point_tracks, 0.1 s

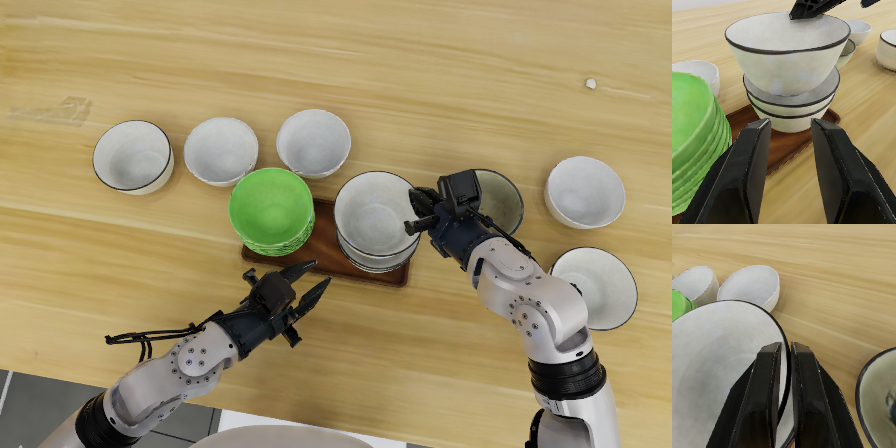R 104 -38 604, -40 -54 73, 91 -27 30, 6. L -24 63 591, 71 -50 50, 67 70 -25, 24. Camera 693, 0 -32 -95
0: (475.9, 249.1, 0.516)
1: (408.6, 196.6, 0.600)
2: (426.0, 191.6, 0.608)
10: (238.9, 333.5, 0.531)
11: (328.8, 287.5, 0.585)
12: (305.5, 261.7, 0.596)

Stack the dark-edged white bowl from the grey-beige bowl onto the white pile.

0: (477.9, 251.4, 0.520)
1: (411.8, 199.4, 0.605)
2: (425.1, 195.4, 0.611)
10: (246.6, 328.6, 0.541)
11: (334.0, 284.2, 0.597)
12: (310.9, 258.8, 0.607)
